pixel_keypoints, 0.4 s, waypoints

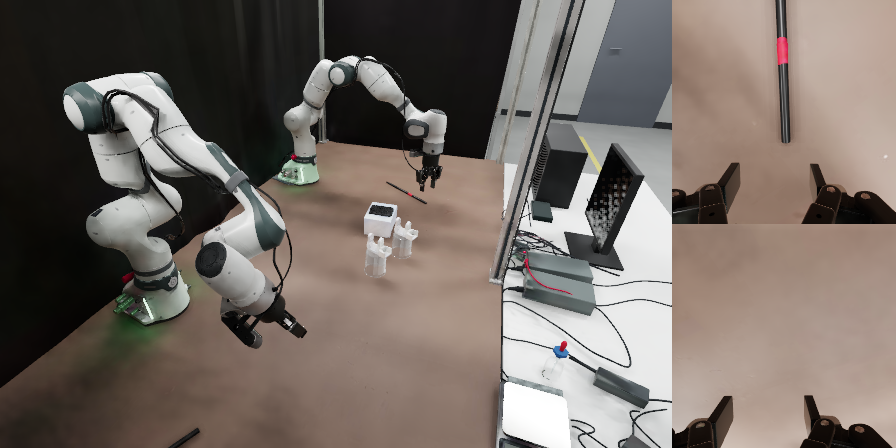R -106 262 963, 38 56 73, -68 -37 64, 62. L 430 -171 1768, 0 88 47, 86 -24 45, 62. Camera 854, 0 -86 -52

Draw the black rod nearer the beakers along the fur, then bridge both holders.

R395670414425729405405694416 L593416512595447515583454515
